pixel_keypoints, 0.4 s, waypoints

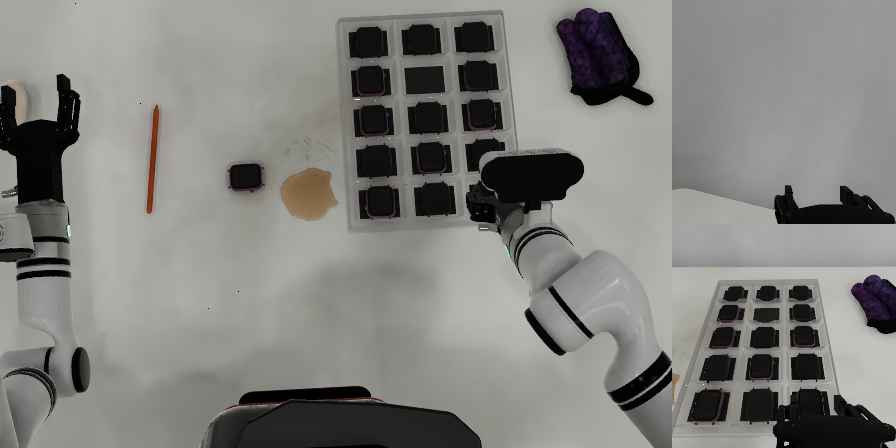R 202 -36 1017, -2 -32 95, 100 -5 1, 45. L -348 -152 952, -13 -96 24, 97 -17 -15, 62. Camera 1033, 0 -23 -97

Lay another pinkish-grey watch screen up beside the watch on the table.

R678504534633460531681456531
